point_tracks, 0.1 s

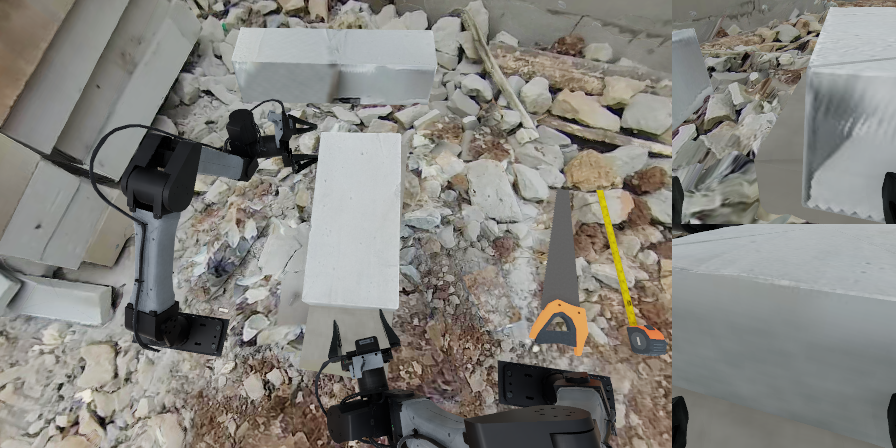R 48 208 662, -20 -85 48, 97 -25 -5, 98. L -57 -218 823, 99 -12 10, 15 92 -35, 97. Camera 831, -7 -33 -94
0: (372.7, 383.4, 0.604)
1: (331.8, 327.9, 0.665)
2: (385.4, 315.0, 0.659)
10: (268.9, 146.5, 0.811)
11: (317.3, 160.8, 0.802)
12: (311.8, 124.0, 0.843)

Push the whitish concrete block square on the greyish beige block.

0: (376.6, 378.4, 0.602)
1: (334.3, 323.9, 0.663)
2: (388.0, 310.3, 0.661)
10: (272.1, 148.6, 0.803)
11: (321.4, 162.6, 0.796)
12: (314.7, 125.3, 0.837)
